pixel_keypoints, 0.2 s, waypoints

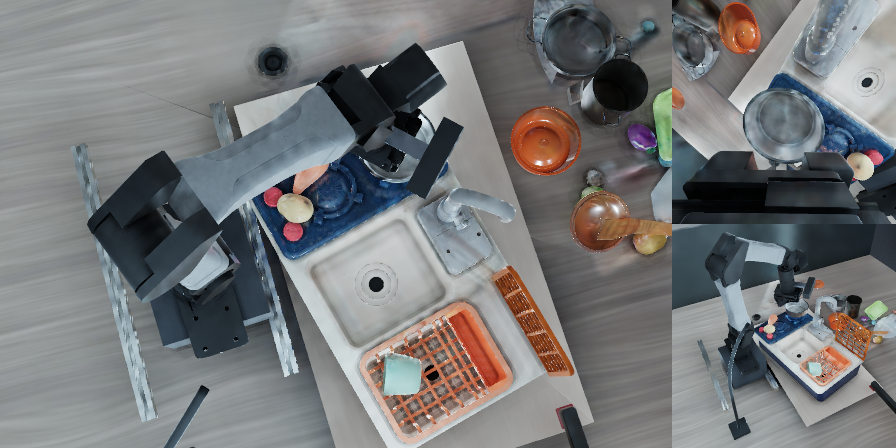R 11 -131 1389, 12 2 99, -47 88 4, 17. Camera 1525, 0 -14 -99

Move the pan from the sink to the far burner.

R495322503513322503500359503
